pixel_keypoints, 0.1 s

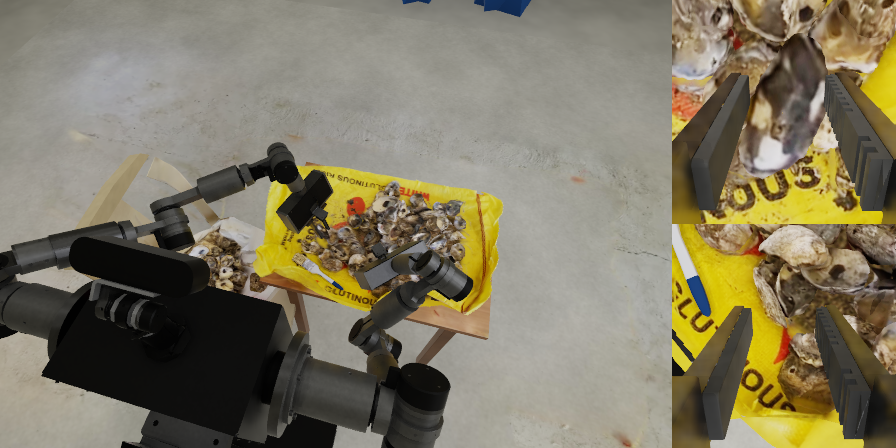R 95 109 1007, -24 12 96, 86 -43 27, 25. L -37 21 1127, 32 61 73, -59 73 -35, 29. Camera 1069, 0 -52 -85

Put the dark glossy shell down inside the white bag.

R553561500528569499544555501 L472471502484515506489507497
